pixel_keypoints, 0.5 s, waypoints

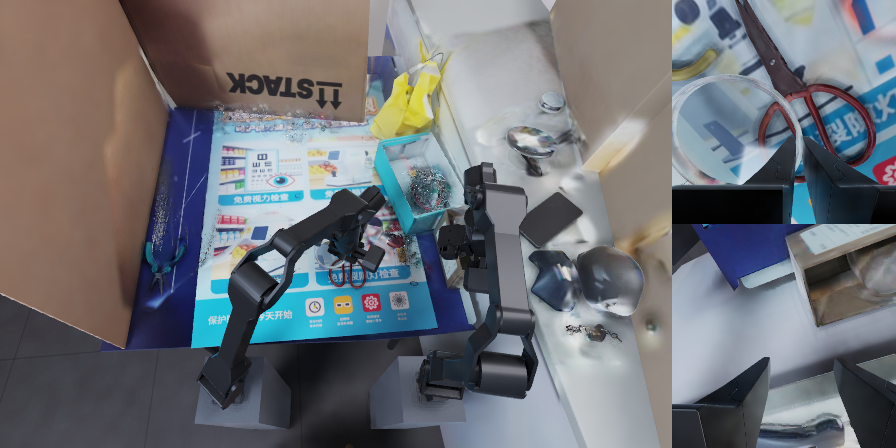R 318 76 774, 37 46 81, 24 -89 39, 40. L 23 89 952, -2 50 86, 89 41 -22, 3. Camera 918, 2 -50 -86

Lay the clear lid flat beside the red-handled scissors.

R718526428724583426712537441 L563553467557586471552580471
